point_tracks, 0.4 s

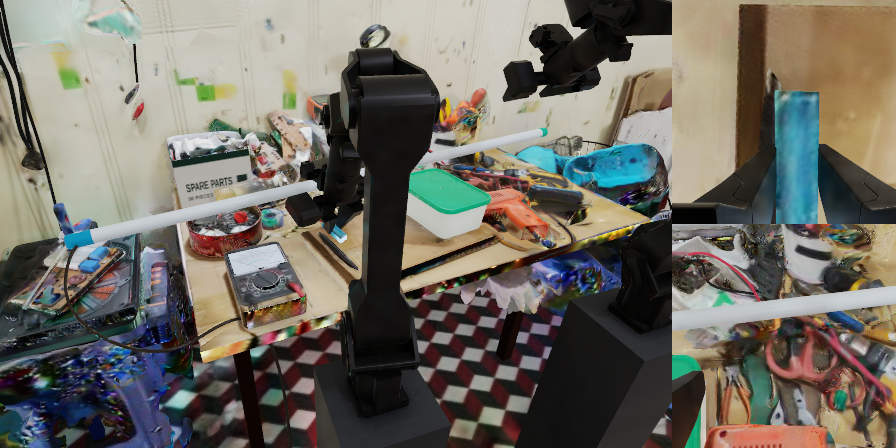R 381 -258 817, -24 18 95, 95 -18 27, 86. L -5 7 786, -13 71 69, 85 -28 45, 15. Camera 473, 0 -86 -51
0: (573.7, 61.4, 0.702)
1: (504.1, 97.7, 0.802)
2: (547.6, 92.8, 0.831)
10: (342.4, 178.3, 0.703)
11: (341.1, 224.9, 0.794)
12: (325.7, 229.9, 0.778)

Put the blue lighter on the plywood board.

0: (573.7, 61.5, 0.702)
1: (504.1, 97.7, 0.802)
2: (547.6, 92.8, 0.831)
10: (383.6, 191.0, 0.696)
11: (375.2, 237.7, 0.783)
12: (366.5, 240.6, 0.775)
